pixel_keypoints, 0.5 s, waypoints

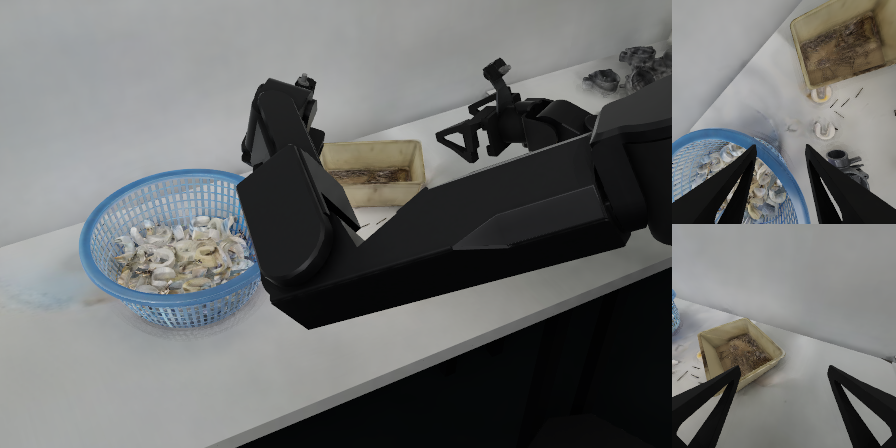R 200 -164 1339, -74 -10 66, 61 -51 61, 99. L -79 -76 1207, -8 44 90, 95 31 -7, 54. Camera 839, 0 -77 -64

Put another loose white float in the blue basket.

L486349513508417516458398514
